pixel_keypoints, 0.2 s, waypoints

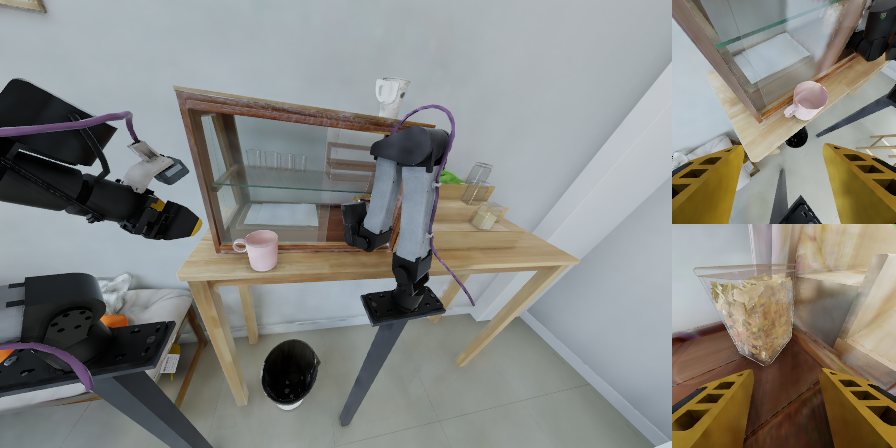R 111 -6 722, 33 -25 91, 92 29 -25, 60. L -303 -11 370, 25 22 94, 90 31 -31, 75. Camera 409, 13 -85 -52

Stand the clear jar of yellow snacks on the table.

R522511500518492502541503498 L258459500364504497331480503
